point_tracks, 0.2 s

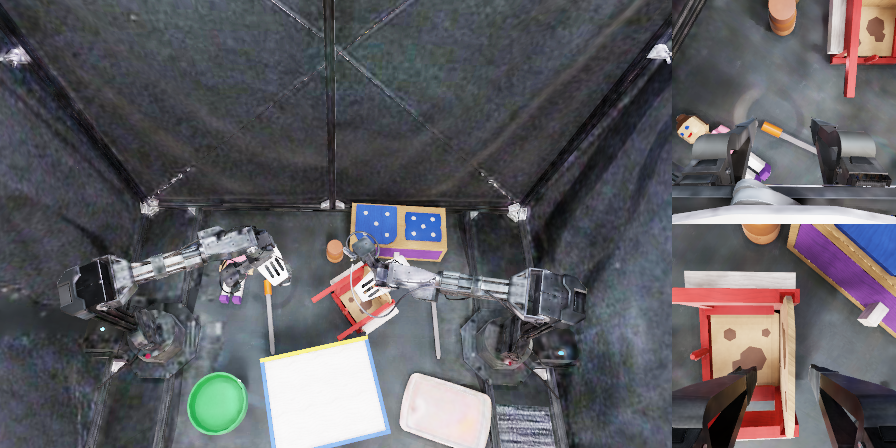R 112 162 1183, -9 20 98, 83 -53 18, 39. L -145 107 1138, 16 32 93, 57 74 -36, 56. Camera 1260, 0 -43 -90
0: (386.5, 280.6, 1.066)
1: (368.6, 289.8, 1.177)
2: (386.3, 277.7, 1.188)
10: (266.0, 252.9, 1.026)
11: (288.0, 276.4, 1.124)
12: (272.9, 253.7, 1.151)

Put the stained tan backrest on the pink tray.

0: (387.2, 280.3, 1.073)
1: (370.6, 289.1, 1.186)
2: (387.1, 278.0, 1.195)
10: (266.6, 254.0, 1.025)
11: (288.3, 277.7, 1.123)
12: (273.2, 254.6, 1.150)
